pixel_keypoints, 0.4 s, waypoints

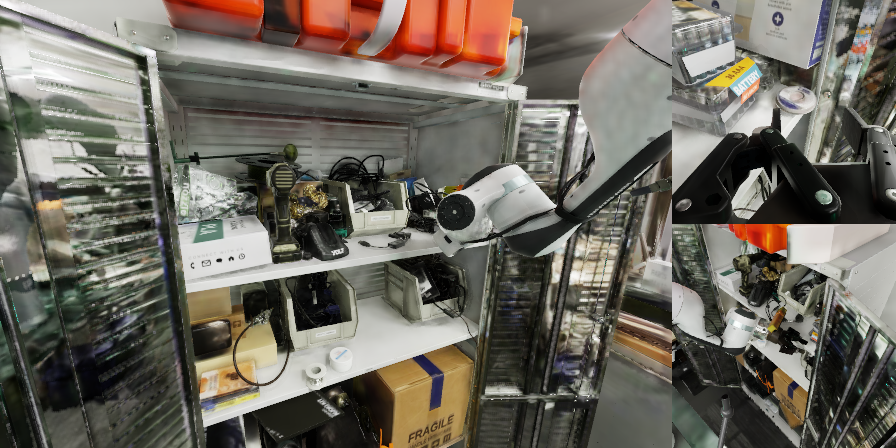R 415 26 776, 57 14 81, 81 10 -58, 54. Camera 545, 0 -98 -21

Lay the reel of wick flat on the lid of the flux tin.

R636511547627516543658522540
